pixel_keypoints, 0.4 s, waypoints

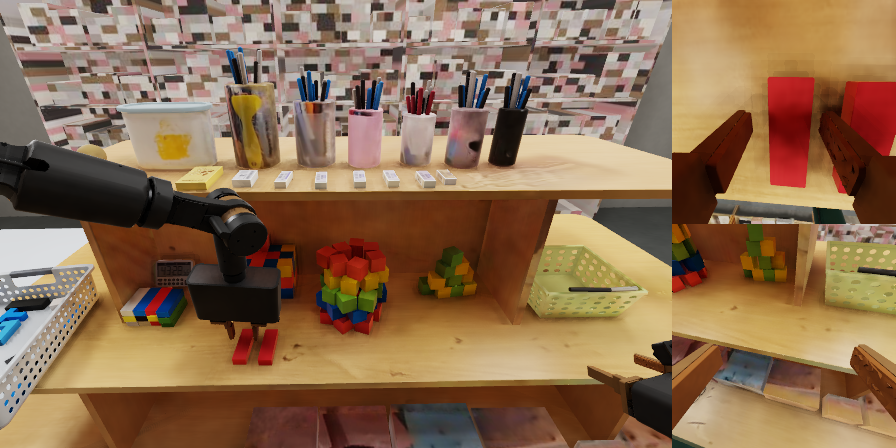R 385 193 429, -21 3 98, 97 -11 21, 72. L -173 204 599, -7 82 57, 100 6 2, 36. Base. Camera 482, -1 -89 -45

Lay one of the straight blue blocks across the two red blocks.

R889790499757725500810704499 L333582438371645460348647463 B500500499
